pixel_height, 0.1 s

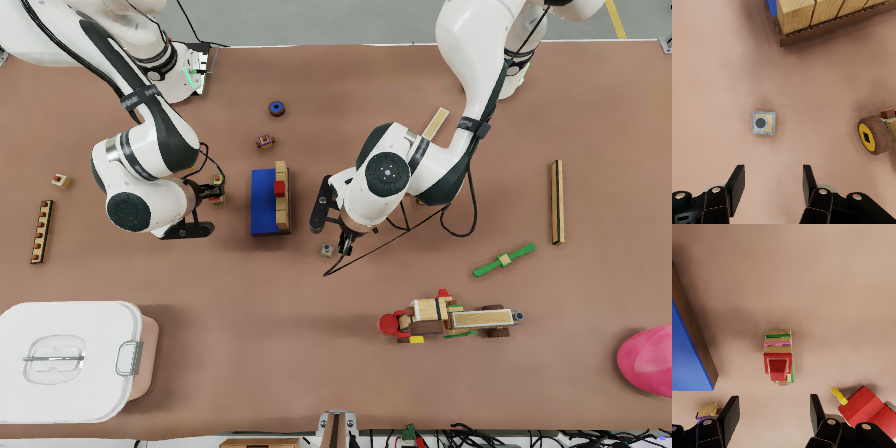R -364 823 409, -3 84 54, -100 1 -7, 63. L 6 812 274, -18 98 5, 27 0 96, 52. Camera 933, -2 94 35, 100 2 0

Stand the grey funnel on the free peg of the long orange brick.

R205189110500500500501 L336241108502505507499
